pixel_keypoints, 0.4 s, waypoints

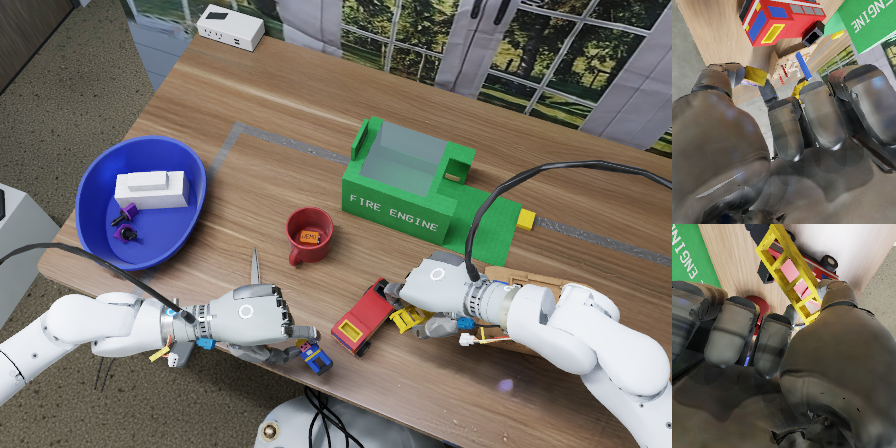R 114 144 891, -4 43 90, 54 77 -34, 30, tips -57 -142 233, -54 -182 235, -23 -142 136, -2 -144 133, 17 -151 126. L -50 194 914, 51 30 81, 74 -64 -22, 16, tips -75 150 217, -76 177 219, -45 148 126, -24 150 123, -4 157 116. Camera 1034, 0 -46 -89

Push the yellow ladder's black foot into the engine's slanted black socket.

R551571526527621504537634517 L422665501473675503464686499t500500500l500500500
